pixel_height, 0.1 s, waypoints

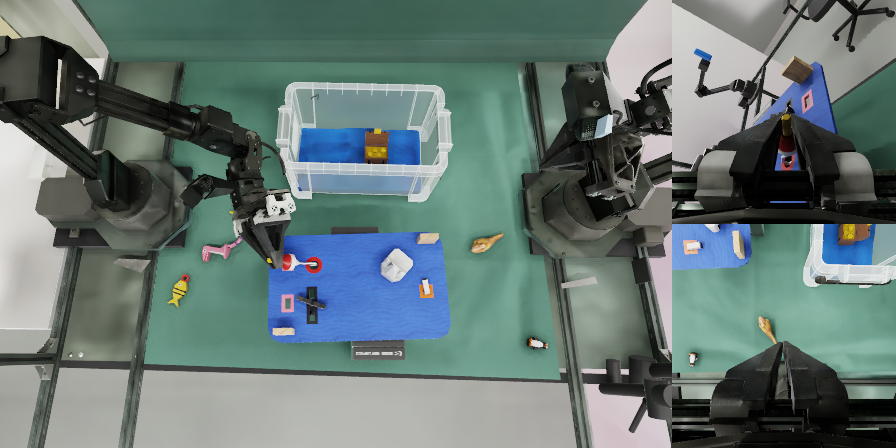R 302 562 268, -43 91 1, 1 0 100, 0. L -117 681 152, 26 15 -95, -57 82 -2, 5. Camera 873, -1 95 30, 100 1 0

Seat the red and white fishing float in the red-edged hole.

R547164311500500500500 L274260195500500513495
